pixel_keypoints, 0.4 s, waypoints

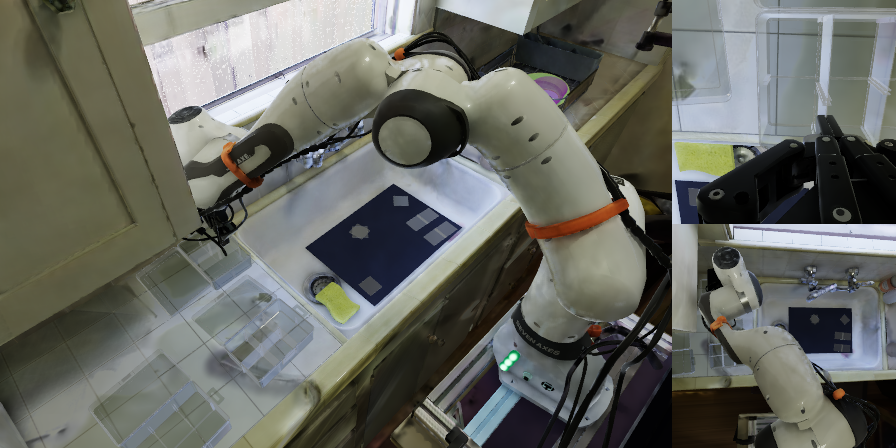R -271 39 1038, 4 71 71, -72 -47 51, 1. Camera 868, 0 -69 -73

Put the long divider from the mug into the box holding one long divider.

R377470499391526501388522498
